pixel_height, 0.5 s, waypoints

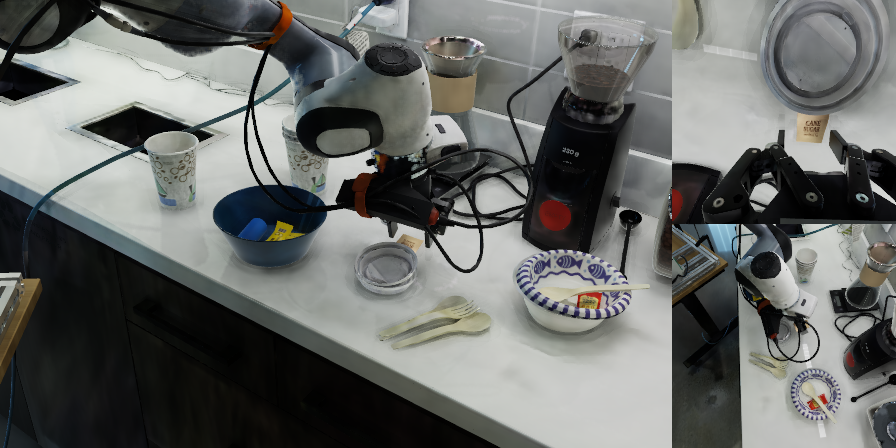R 120 644 1026, 15 94 31, -89 -1 45, 58. Camera 672, 0 52 85, 100 0 0

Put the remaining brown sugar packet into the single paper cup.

R407239017500500499499
